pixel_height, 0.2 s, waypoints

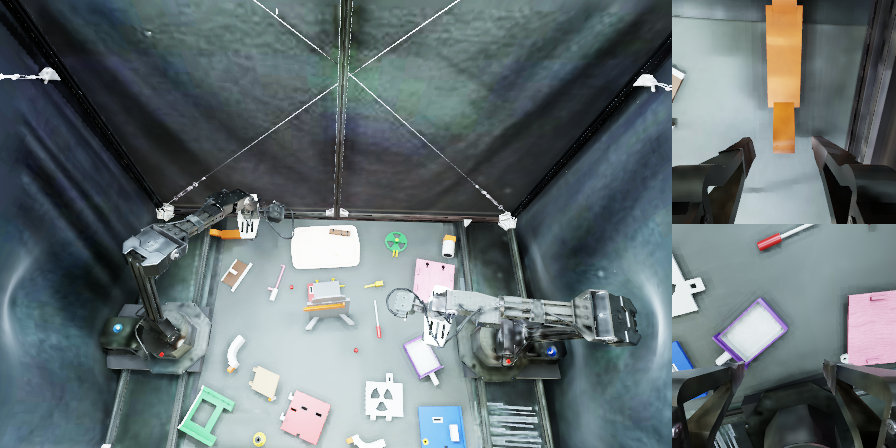R 280 1084 231, 1 100 -1, 29 1 96, 65. L -257 1210 572, 1 100 1, -4 -1 100, 44. Camera 1254, 2 90 44, 100 -2 0

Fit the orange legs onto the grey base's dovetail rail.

R432325169 L251233029498500502499
